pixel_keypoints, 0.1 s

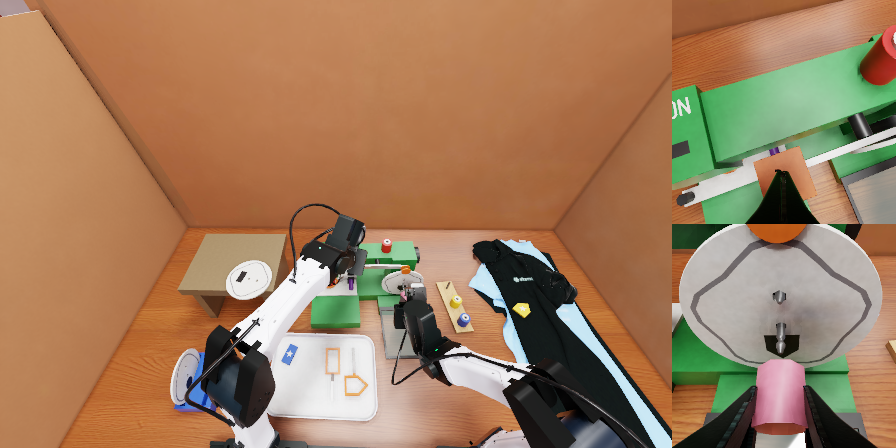R 213 230 807, 2 -31 95, 100 -3 -2, 26. L 45 98 764, 25 11 96, 94 22 -27, 0. Camera 863, -3 -70 -71

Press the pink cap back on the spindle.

R580651503564611502575611503 L506552500519552500512550500
